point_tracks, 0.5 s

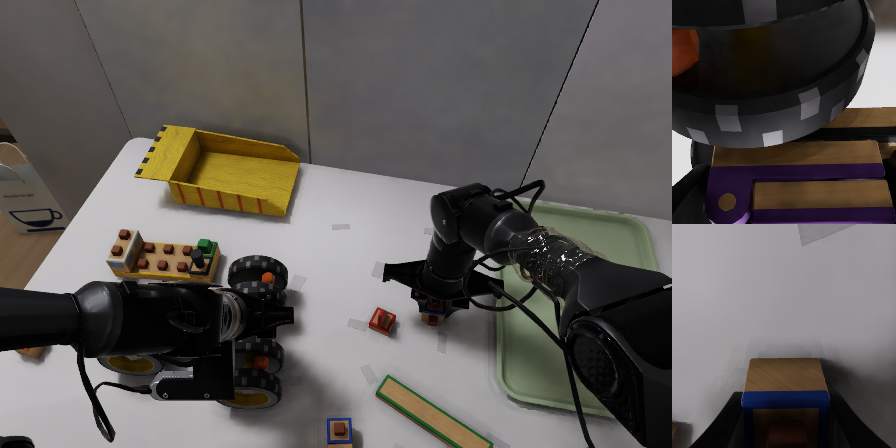R 148 123 755, 0 63 78, 99 14 -11, 31. L -132 122 668, 0 16 99, -100 1 0, 69. Camera 693, 0 -62 -78
0: (448.6, 260.0, 0.662)
1: (417.5, 303.1, 0.758)
2: (451.5, 308.3, 0.752)
10: (215.5, 318.0, 0.549)
11: (203.4, 315.9, 0.668)
12: (270.1, 315.5, 0.668)

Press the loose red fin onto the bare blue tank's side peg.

0: (453.3, 249.9, 0.640)
1: (431.2, 296.6, 0.735)
2: (445.0, 298.6, 0.733)
10: (215.5, 317.9, 0.549)
11: (203.6, 315.8, 0.668)
12: (269.9, 315.4, 0.668)
